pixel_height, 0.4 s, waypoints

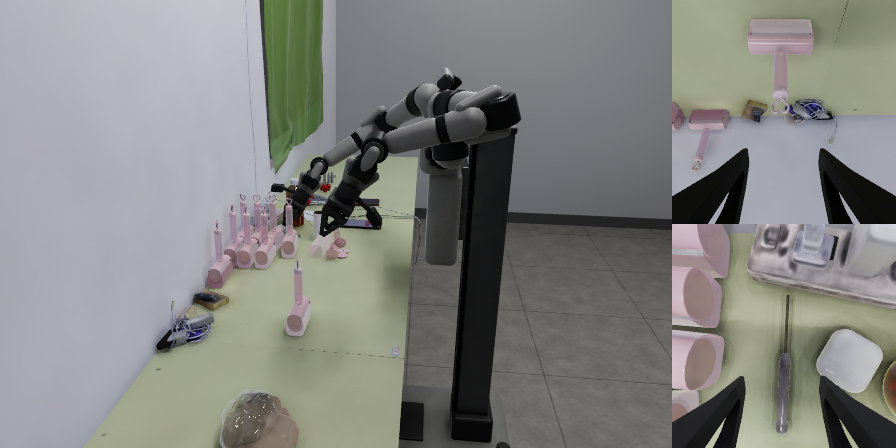R -178 764 2122, -51 86 0, 10 5 99, 52. L -26 542 1452, -49 87 7, -15 0 -99, 49. Camera 825, 0 34 94, 100 0 0

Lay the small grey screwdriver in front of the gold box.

R288232017500503499474 L326228283500500500501
